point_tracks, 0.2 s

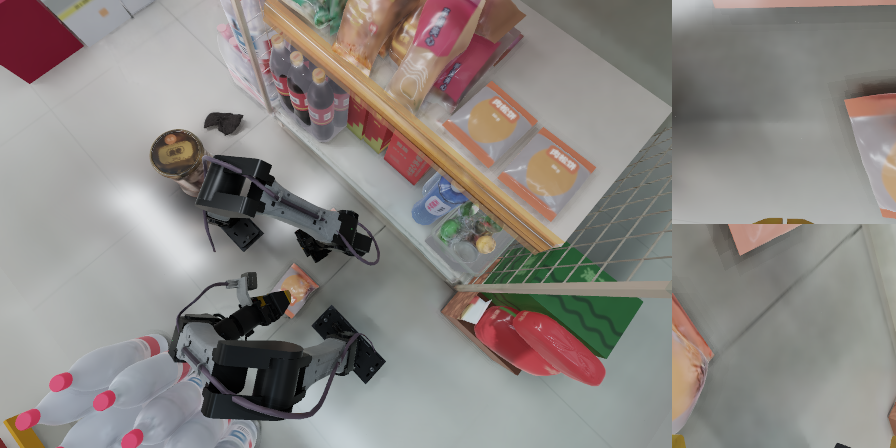R -149 191 733, 61 -33 72, 65 -30 -70, 61. L -90 62 808, -44 22 87, 50 86 4, 0. Camera 939, 1 -22 -98
0: (240.7, 322.8, 0.647)
1: (272.1, 297.8, 0.762)
2: (287.8, 294.3, 0.705)
10: (321.2, 238.0, 0.704)
11: (306.7, 248.2, 0.809)
12: (303.3, 242.3, 0.808)

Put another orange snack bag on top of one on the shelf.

0: (234.0, 341.1, 0.673)
1: (265.4, 314.7, 0.788)
2: (275.4, 305.1, 0.732)
10: (324.7, 255.9, 0.719)
11: (309.2, 264.0, 0.823)
12: (305.6, 258.3, 0.821)
